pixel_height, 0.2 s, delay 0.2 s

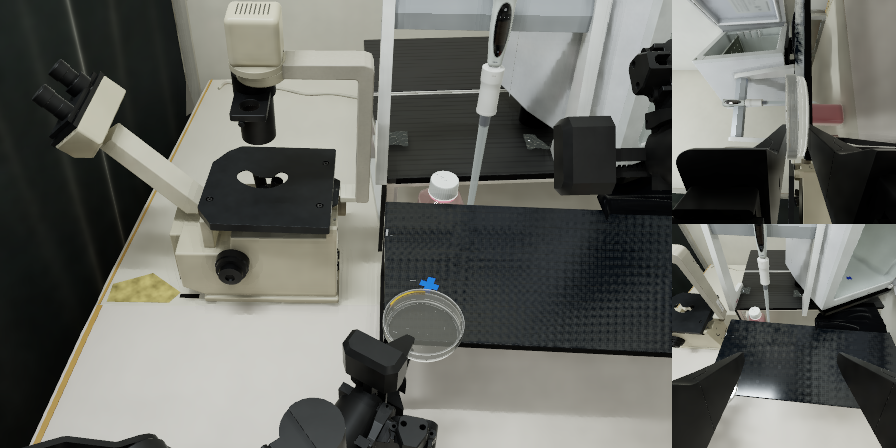R 269 373 475, -1 66 75, 100 -1 3, 86. L 76 609 439, 54 -4 84, 2 100 4, 14. Camera 769, 0 69 72, 100 0 0

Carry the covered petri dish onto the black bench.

L404350158500500500540
